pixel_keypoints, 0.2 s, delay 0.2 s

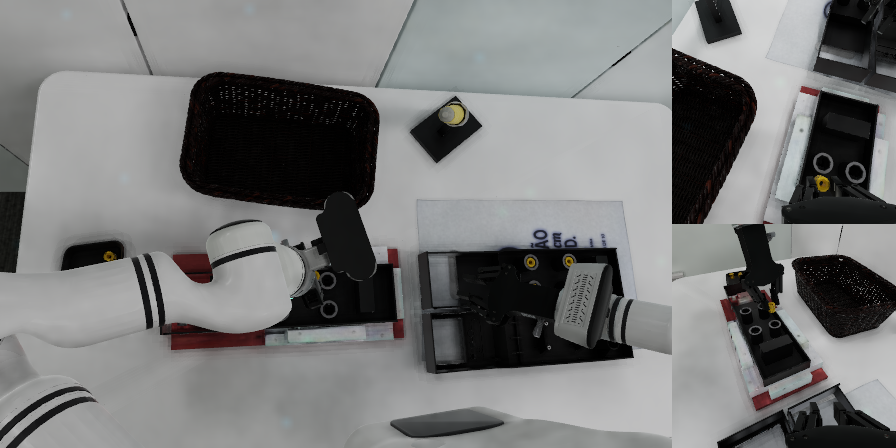R 201 96 782, -75 -11 65, 36 -90 25, 15. L -35 78 760, 13 13 98, 32 93 -16, 15. Camera 858, 14 -22 -97

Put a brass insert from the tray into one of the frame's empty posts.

R711619500628612499634576501 L471578510488591510484572507
